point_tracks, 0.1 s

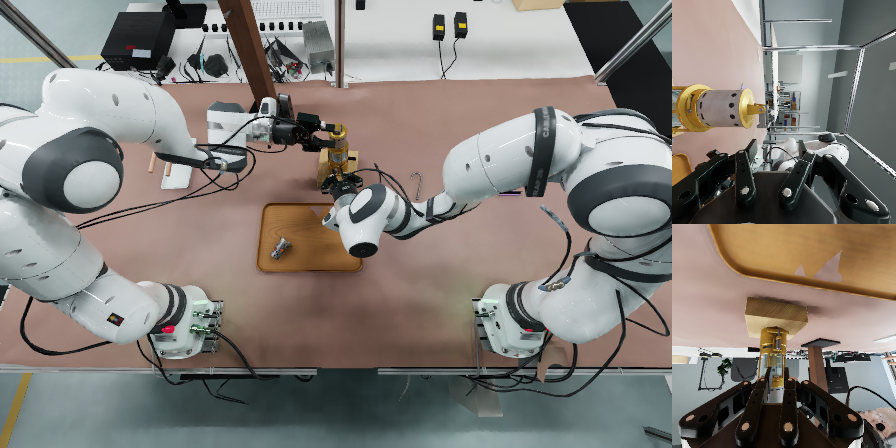R 5 -171 882, -18 -67 72, -98 20 -6, 21. L -9 -255 778, 99 12 -6, -1 -36 -93, 68. Camera 935, -1 -35 -94
0: (344.9, 193.9, 0.796)
1: (343.4, 171.3, 0.883)
2: (331.4, 173.7, 0.881)
10: (292.9, 132.7, 0.785)
11: (332.7, 126.5, 0.737)
12: (333.4, 146.4, 0.819)

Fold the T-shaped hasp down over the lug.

0: (346.2, 193.4, 0.790)
1: (344.3, 170.7, 0.877)
2: (332.5, 173.1, 0.875)
10: (292.9, 132.7, 0.785)
11: (332.7, 126.4, 0.736)
12: (333.4, 146.4, 0.819)
